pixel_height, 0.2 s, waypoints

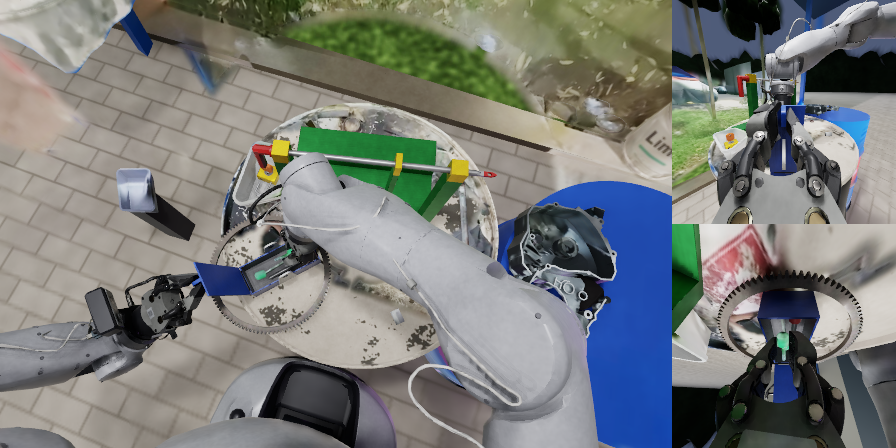R -86 752 164, -23 97 -12, 47 0 -88, 15. L -223 623 83, 77 -49 42, 47 0 -88, 6. Camera 805, 0 96 28, 100 0 0

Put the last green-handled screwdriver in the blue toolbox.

R293252049500500500508 L198283182500500500494
